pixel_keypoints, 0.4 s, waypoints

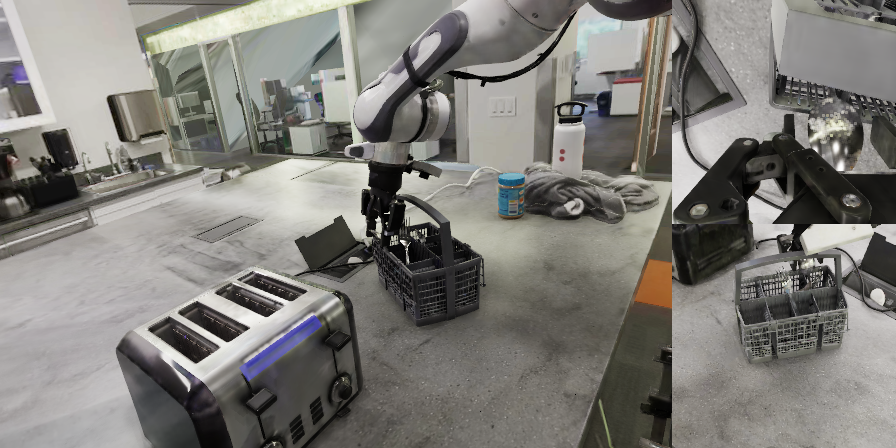R 92 30 926, -8 95 30, 42 30 -85, 59. Camera 504, -13 -92 -36

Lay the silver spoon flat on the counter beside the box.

R548441500534512497550529503
